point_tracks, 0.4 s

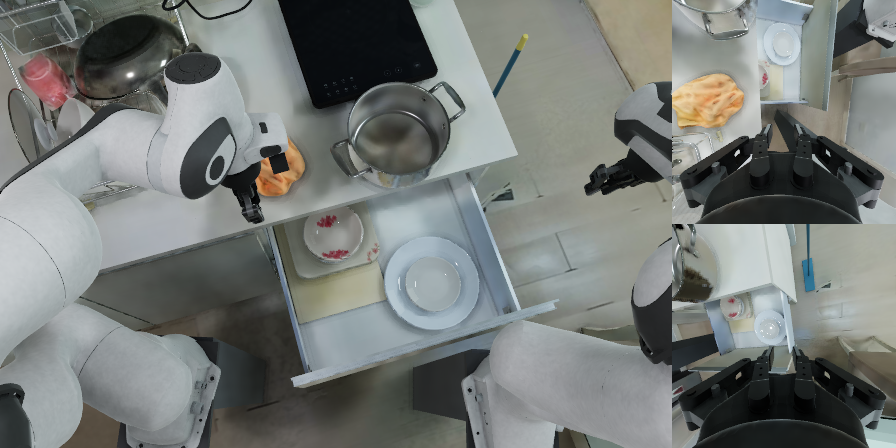R 500 -70 1038, -25 32 91, 96 -5 28, 30. L -143 -32 959, 10 49 87, 27 82 -50, 36. Camera 1126, 0 -29 -96
0: (650.6, 160.2, 0.928)
1: (590.3, 187.5, 1.031)
2: (612.3, 186.7, 1.045)
10: (236.4, 165.5, 0.855)
11: (257.2, 218.8, 0.945)
12: (251.0, 193.0, 0.973)

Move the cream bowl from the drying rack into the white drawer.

0: (650.7, 160.1, 0.928)
1: (590.3, 187.4, 1.031)
2: (612.3, 186.6, 1.045)
10: (140.7, 121.9, 0.807)
11: (193.9, 171.3, 0.897)
12: (172.5, 158.2, 0.923)
